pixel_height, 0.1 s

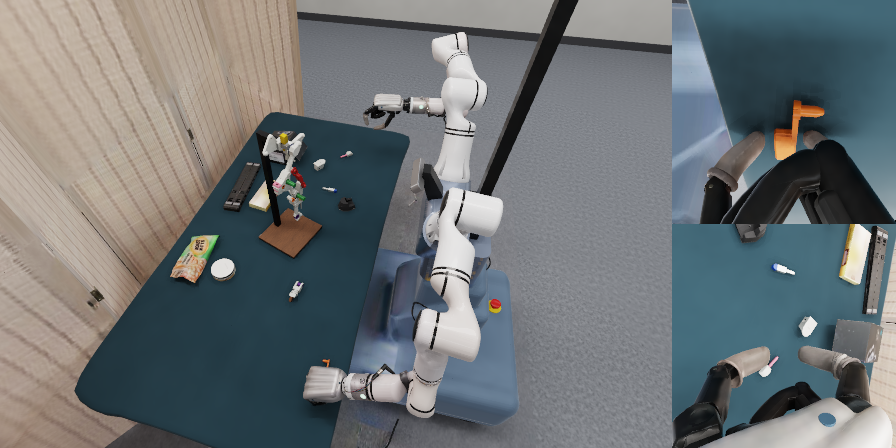R 129 816 1163, -54 82 -18, -84 -52 12, 25, tips 14 95 119, 4 120 150, -8 77 94, -25 82 78, -43 76 77. L -29 1044 316, 9 87 48, -98 0 19, 30, tips 20 94 119, 44 120 142, 34 76 79, 51 74 70, 61 81 51. Camera 1053, 0 76 64, 100 0 0

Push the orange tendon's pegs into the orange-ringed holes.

R371126237500500500508i500499500l500500500 L326384010500500500493t499501499i500497499m500500500
